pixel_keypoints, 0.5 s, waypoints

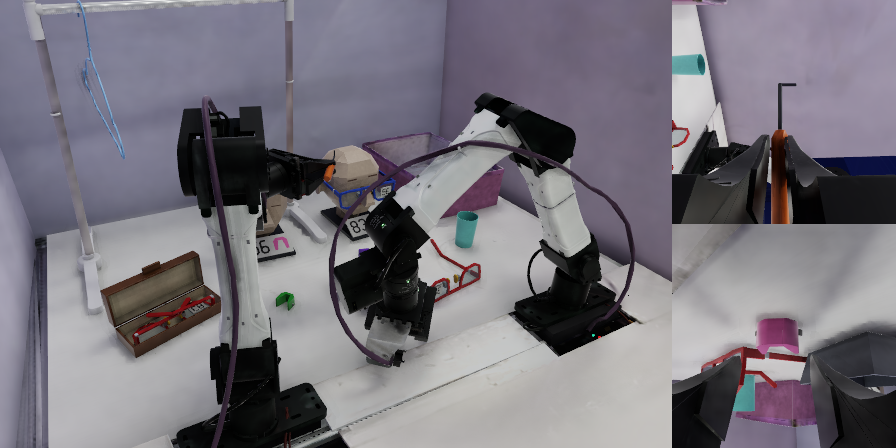R 127 154 905, 11 64 76, -95 -15 27, 50. L -20 -111 938, 68 -39 62, -3 -86 -51, 12. Camera 610, 1 -87 -49

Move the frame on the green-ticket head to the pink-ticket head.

R572517500590590494550576496 L442446500489406503490421497
